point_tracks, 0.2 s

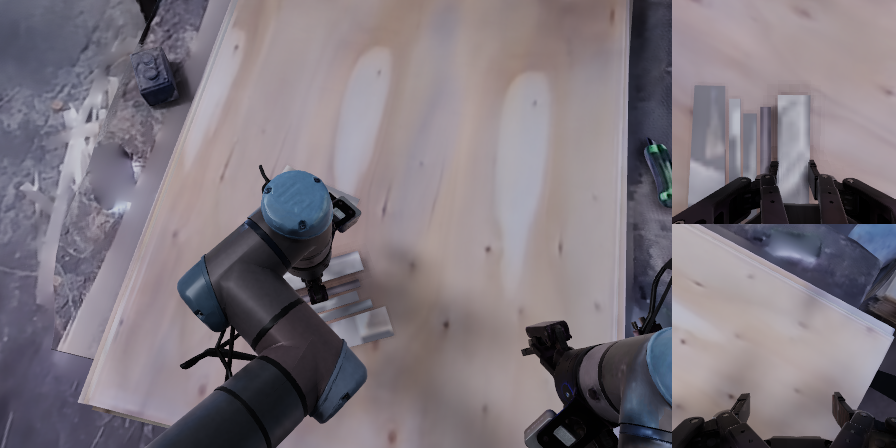R 274 215 631, -1 34 94, 27 91 -33, 87. L -42 84 808, 0 34 94, -29 -90 33, 35. Camera 907, 0 -34 -94
0: (589.4, 384.2, 0.519)
1: (527.2, 346.4, 0.649)
2: (560.9, 429.2, 0.614)
10: (306.7, 253.2, 0.696)
11: (306.5, 258.5, 0.817)
12: (315.4, 289.0, 0.799)

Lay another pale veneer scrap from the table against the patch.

0: (589.2, 384.4, 0.519)
1: (527.2, 346.6, 0.649)
2: (560.7, 429.3, 0.614)
10: (307.2, 255.3, 0.699)
11: (309.7, 269.8, 0.815)
12: (313.0, 280.8, 0.809)
